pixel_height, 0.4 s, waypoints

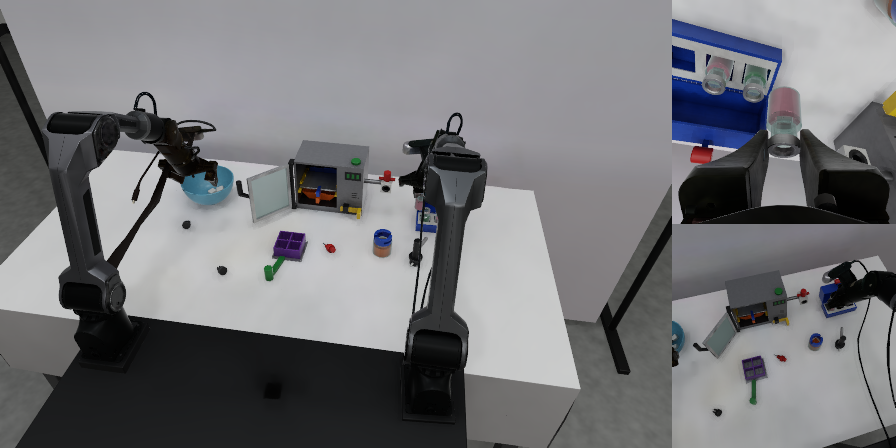R 216 751 1002, -9 89 45, -99 -2 -16, 22. L -358 734 1035, 11 89 44, -99 4 17, 86. Camera 888, 0 65 76, 100 0 0

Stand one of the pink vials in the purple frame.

R359199131506479500494 L198179155501499500501
